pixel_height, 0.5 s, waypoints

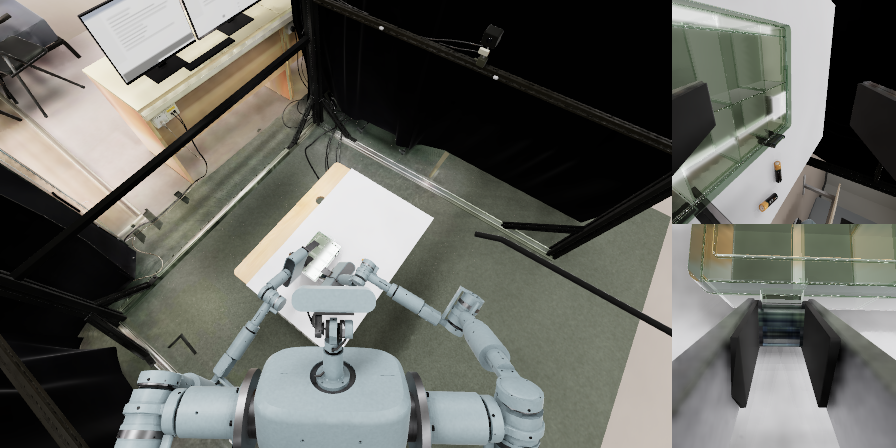R -61 1322 411, -43 84 32, 59 0 80, 25. L -109 1249 501, 50 49 71, 31 -87 38, 87. Camera 1350, -1 89 45, 100 1 0

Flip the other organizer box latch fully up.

R324276035473500463493 L312252099499500500501
